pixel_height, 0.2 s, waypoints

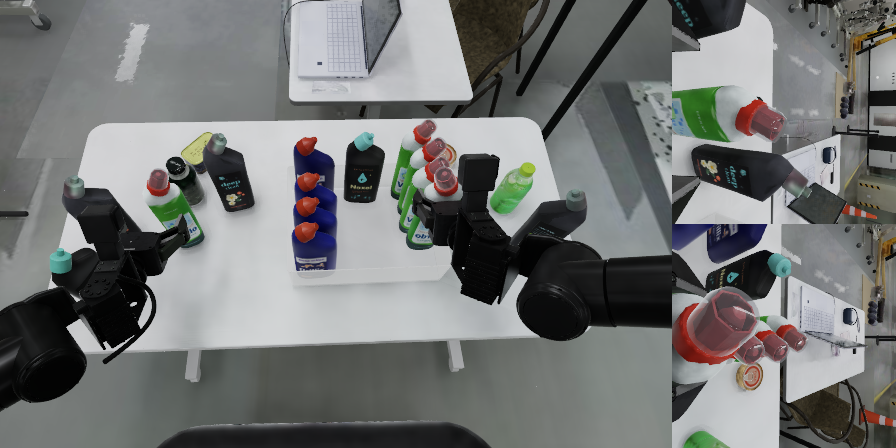R 197 606 383, -5 54 84, 100 0 6, 65. L -310 648 354, -5 43 90, 100 -1 5, 97. Camera 851, 2 88 47, 100 -2 0

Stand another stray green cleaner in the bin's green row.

R437199219499501500459 L155219203500500500499
